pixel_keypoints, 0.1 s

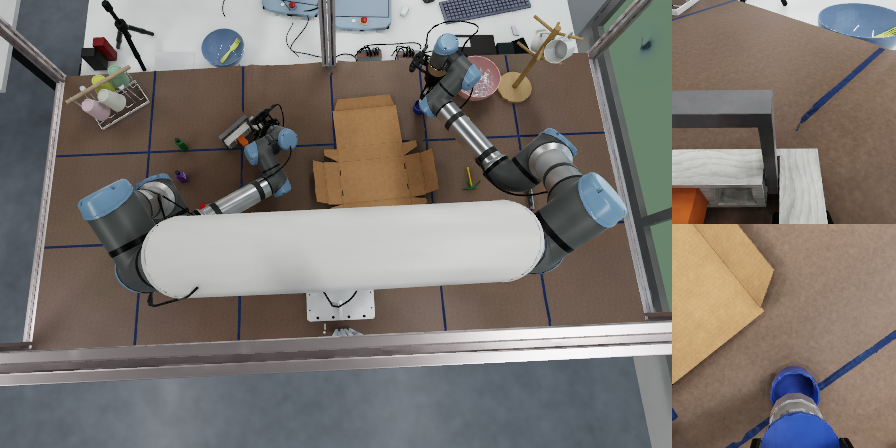R 375 -530 1665, 1 24 97, 55 -81 19, 56. L -330 -411 1754, -50 -32 81, 71 -68 16, 31. Camera 1628, -1 -23 -97

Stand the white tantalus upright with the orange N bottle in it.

R594284513585314515590304510 L434364500425355499423361501
